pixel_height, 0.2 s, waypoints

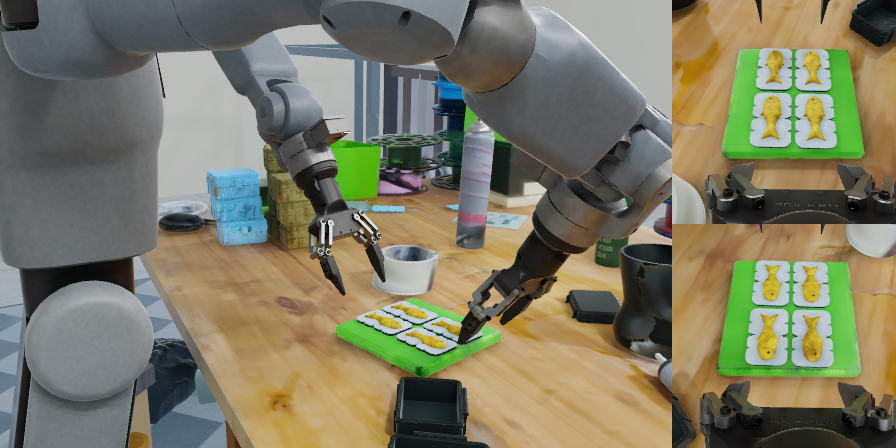R 183 365 795, -35 85 40, 75 0 66, 83. L 38 364 957, 38 82 -44, -75 0 -66, 80. Camera 413, 0 27 96, 100 1 0

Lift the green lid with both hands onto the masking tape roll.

R481334044500500500499 L364288044500500500499
